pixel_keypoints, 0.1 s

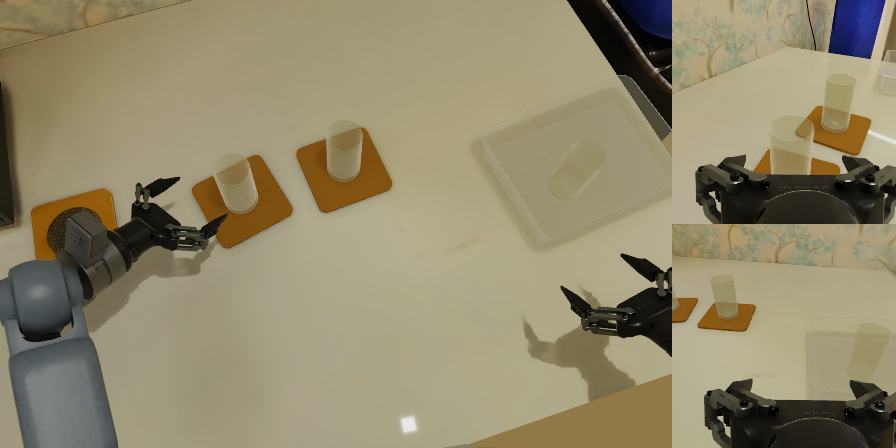R 368 67 835, -37 -47 80, 89 -43 16, 103. L -214 -46 934, 55 -46 70, 78 58 -23, 103. Camera 976, 0 -38 -92

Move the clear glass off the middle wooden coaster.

L318505510398483511350426508
